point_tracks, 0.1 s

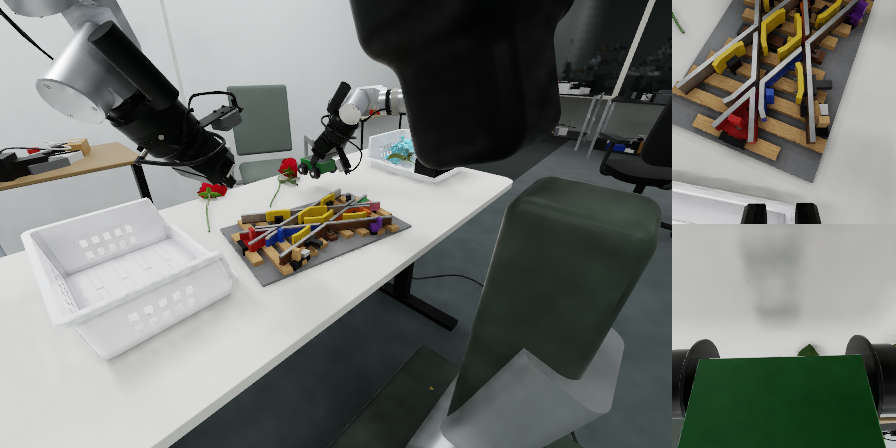R -54 -230 1108, -44 52 74, -67 36 -65, 72. L -210 -81 580, 33 44 84, 85 26 -47, 16. Camera 447, 0 -88 -48
0: (335.6, 134.6, 1.020)
1: (329.6, 156.3, 1.138)
2: (311.4, 162.1, 1.078)
10: (173.4, 136.6, 0.479)
11: (229.6, 182.1, 0.571)
12: (216.3, 178.4, 0.588)

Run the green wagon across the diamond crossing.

0: (336.0, 134.1, 1.011)
1: (327.6, 156.8, 1.123)
2: (312.5, 162.0, 1.068)
10: (173.6, 136.6, 0.479)
11: (229.4, 182.1, 0.571)
12: (216.4, 178.5, 0.588)
